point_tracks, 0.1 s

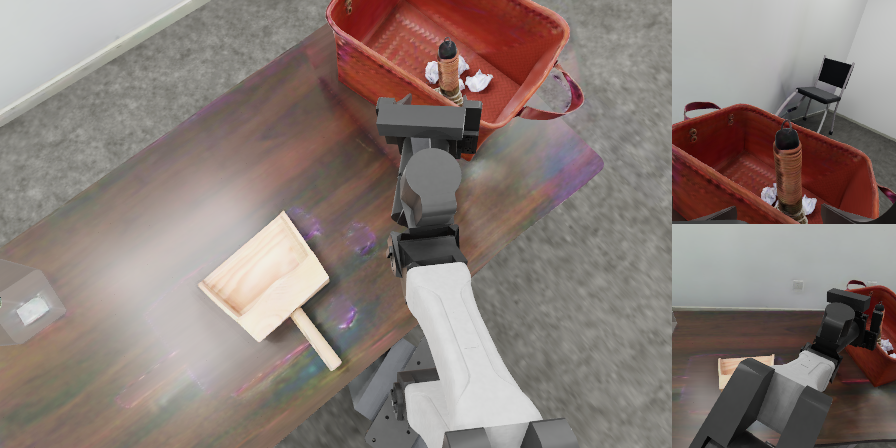R 142 -172 612, 19 -94 27, 95 12 -28, 73. Camera 757, 0 -25 -97
0: (424.5, 180.5, 0.579)
1: (403.6, 102.2, 0.625)
2: (470.1, 104.6, 0.599)

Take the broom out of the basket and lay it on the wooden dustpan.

0: (426.0, 182.0, 0.583)
1: (406.5, 103.5, 0.629)
2: (473.3, 106.8, 0.601)
